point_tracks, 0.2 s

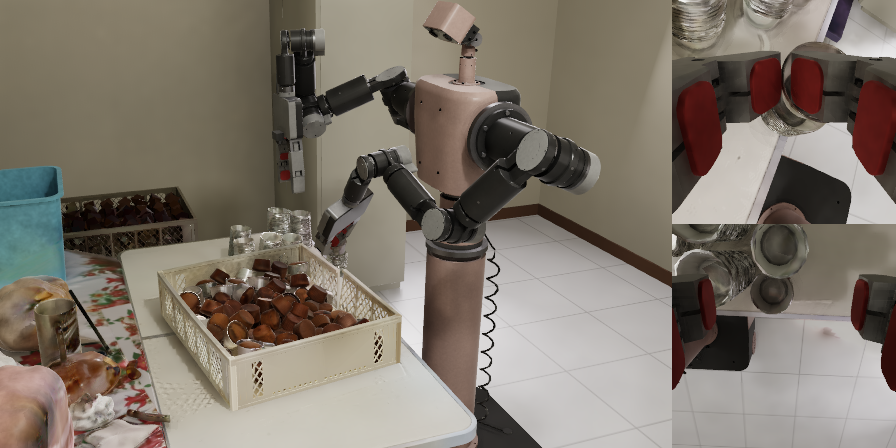R -134 -117 2275, 2 94 34, -35 -31 88, 106. L -20 67 2167, -22 48 85, 73 -50 47, 10. Camera 886, 0 -94 -34
0: (289.1, 144.8, 2.234)
1: (297.5, 190.1, 2.220)
2: (284.6, 178.8, 2.331)
10: (338.2, 227.3, 2.065)
11: (332.7, 244.9, 2.174)
12: (324.8, 250.4, 2.160)

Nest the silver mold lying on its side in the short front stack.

10: (338.4, 227.5, 2.063)
11: (334.7, 243.9, 2.175)
12: (323.1, 251.9, 2.154)
